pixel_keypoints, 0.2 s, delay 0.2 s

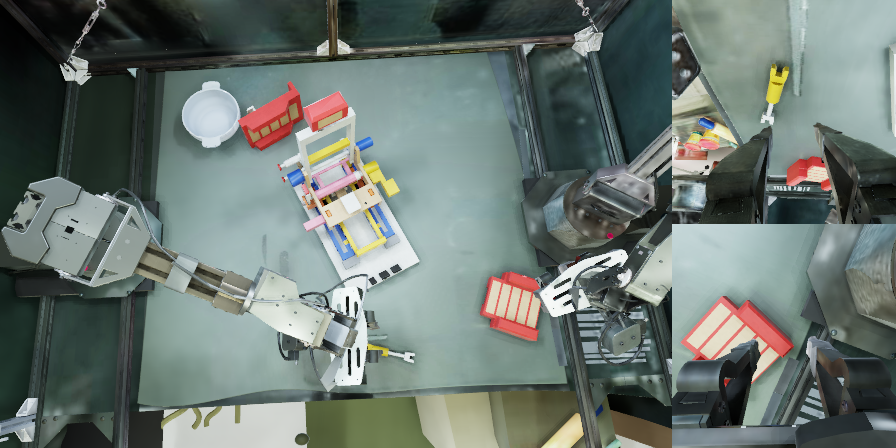R 388 93 764, 1 9 100, 90 -44 3, 39. L 69 206 760, 41 31 86, -3 -93 36, 34. Camera 861, -1 -26 -97

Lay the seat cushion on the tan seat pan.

R757584510699595504724560512 L517679503543659502539709507
